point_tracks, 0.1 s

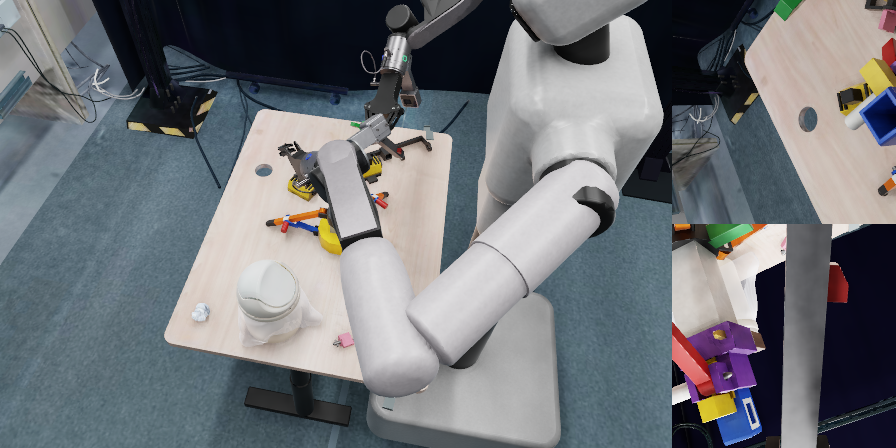R 92 -199 1175, -25 96 -11, 83 15 -54, 18. L -88 -121 1070, -37 -14 92, 47 82 31, 45. Camera 1121, 0 -60 -80
0: (390.7, 83.0, 1.188)
1: (370.2, 133.1, 1.185)
2: (385.1, 134.1, 1.164)
10: (311.8, 166.1, 0.960)
11: (300.0, 177.8, 1.080)
12: (283.8, 149.9, 1.060)

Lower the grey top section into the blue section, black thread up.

0: (380.9, 72.8, 1.161)
1: (361.3, 121.1, 1.138)
2: (371.5, 121.5, 1.126)
10: (311.8, 166.1, 0.960)
11: (300.2, 177.9, 1.080)
12: (283.9, 149.7, 1.060)
